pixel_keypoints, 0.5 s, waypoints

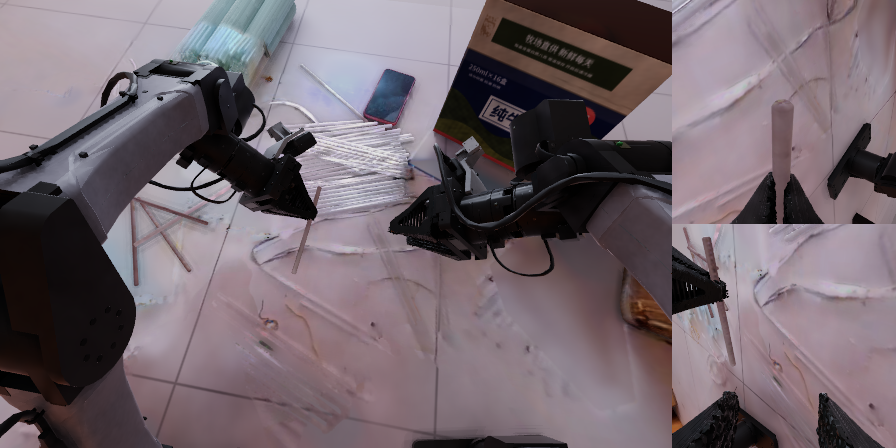R 96 10 449, -72 17 67, 67 42 61, 41. L -41 -18 505, 70 49 52, 62 -7 -78, 6. Camera 570, 2 -43 -90

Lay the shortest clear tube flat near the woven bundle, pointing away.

R600496612509501564529525564 L448414525516475505508482496
